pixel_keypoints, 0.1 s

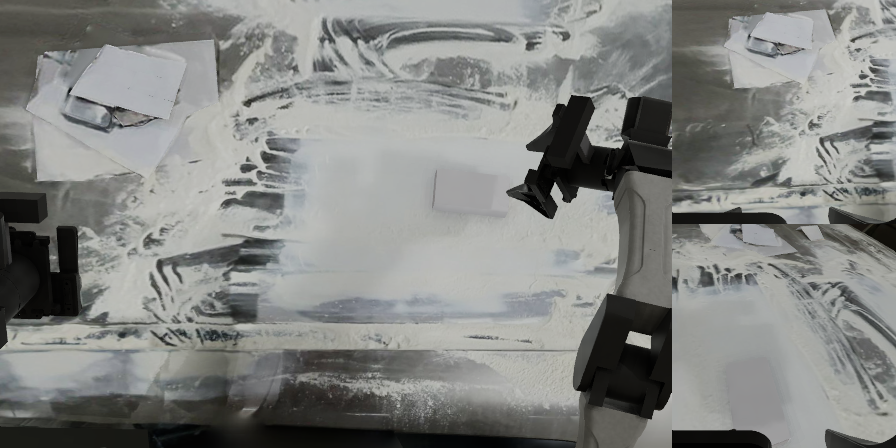R 271 -76 1213, -77 -19 61, 42 -87 27, 74. L -346 72 1004, 2 -30 95, 100 3 -1, 74. Camera 1140, 0 -47 -88

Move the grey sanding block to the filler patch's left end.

R764459516673484511695405516
